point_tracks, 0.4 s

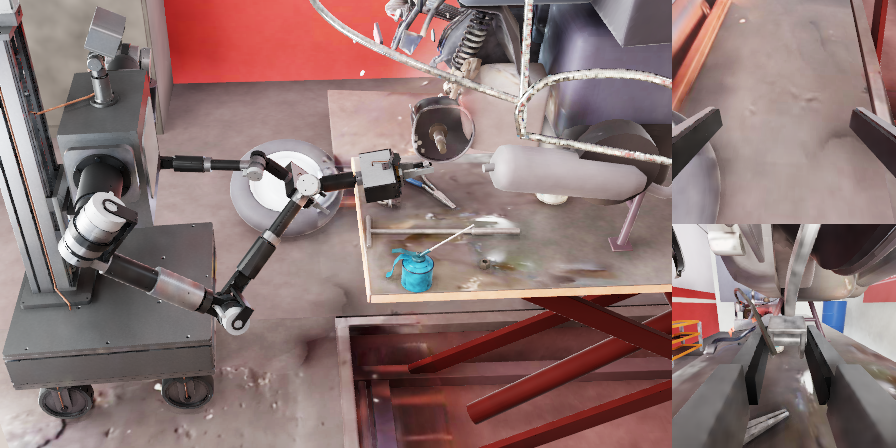R 224 -140 2047, 99 -16 -5, 6 62 -78, 20. L -39 -72 2811, 71 48 51, 13 63 -77, 82. Base. Camera 1297, 0 -78 -62
0: (379.0, 175.2, 2.053)
1: (426.1, 162.4, 2.063)
2: (428.6, 171.6, 2.032)
10: (298.0, 184.7, 2.750)
11: (326.0, 212.0, 2.772)
12: (322.5, 193.5, 2.851)
base: (0.000, 0.000, 0.000)

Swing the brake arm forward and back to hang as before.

0: (373.0, 171.3, 2.045)
1: (420.7, 164.2, 2.062)
2: (422.8, 172.2, 2.035)
10: (298.0, 184.7, 2.750)
11: (326.0, 212.0, 2.773)
12: (322.5, 193.5, 2.851)
